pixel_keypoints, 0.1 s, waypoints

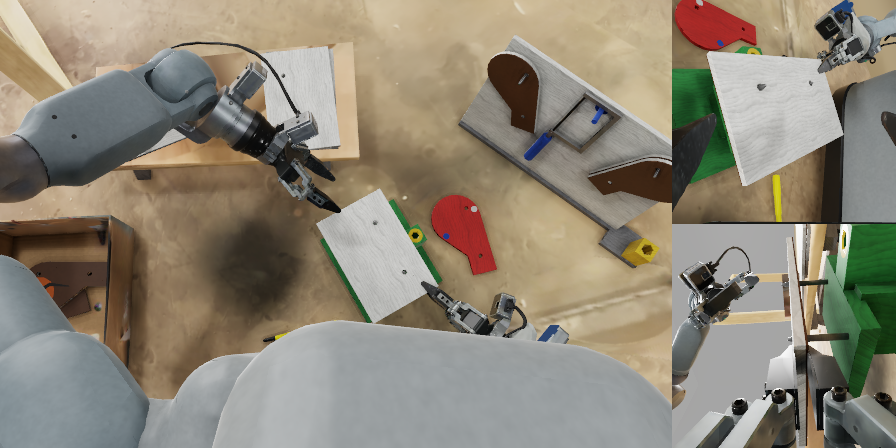R 156 108 1035, -76 -63 13, 0 19 98, 8. L 2 -47 973, 75 51 41, 9 54 -83, 100. Camera 1190, 0 -20 -98

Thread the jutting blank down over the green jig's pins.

R643661513590594517588595509 L443395500505486497498429501
